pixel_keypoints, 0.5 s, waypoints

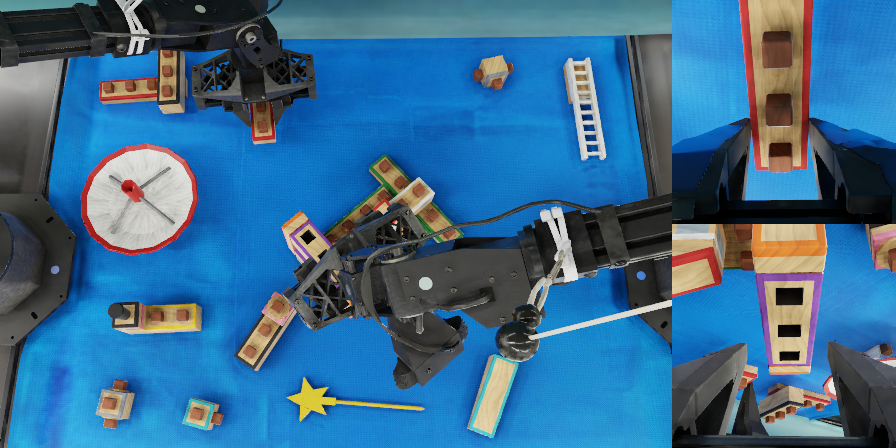R -4 37 671, -29 -5 96, -77 60 -20, 44. L -103 -152 817, 1 30 96, 99 -10 2, 31. Camera 791, -2 -30 -95

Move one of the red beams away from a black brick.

R533569500519521501472577499 L461276486476344487462345489
